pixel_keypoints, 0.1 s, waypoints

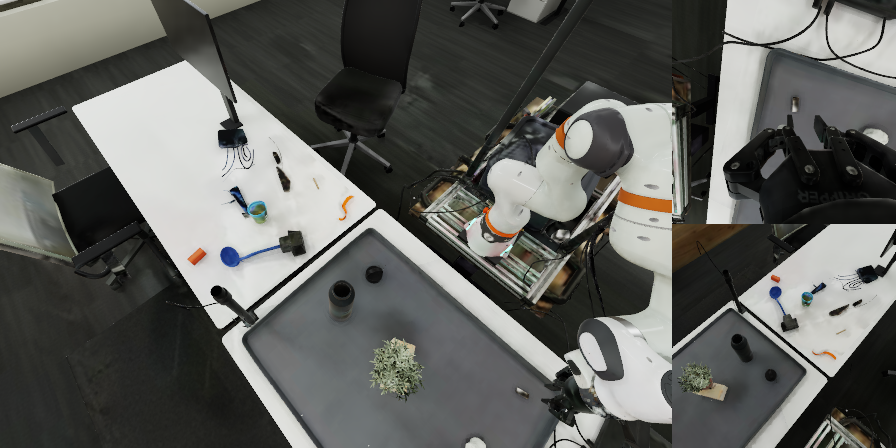R 559 447 761, 0 51 86, -52 73 -44, 36. Camera 1002, 0 -51 -86

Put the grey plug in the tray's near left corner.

done
